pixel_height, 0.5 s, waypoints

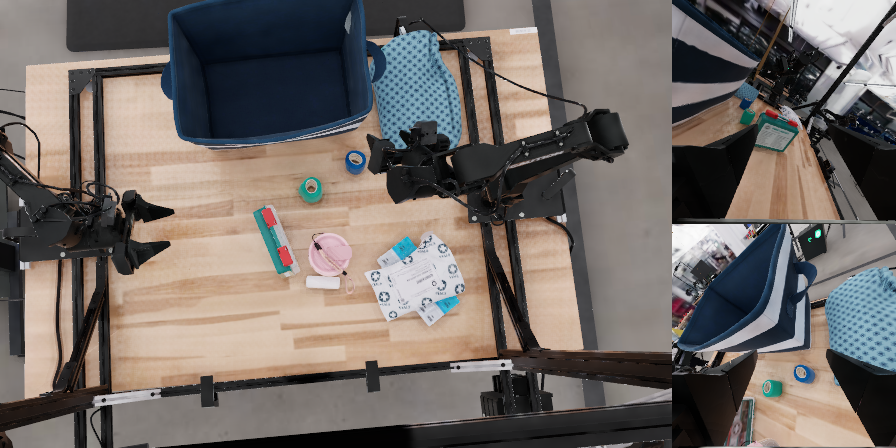R 104 1264 401, -54 54 65, 82 51 25, 80. L -333 1275 220, 99 -1 11, 9 -53 -84, 80. Camera 1479, 0 98 18, 100 0 0

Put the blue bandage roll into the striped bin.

R354162131472548455500 L166228204
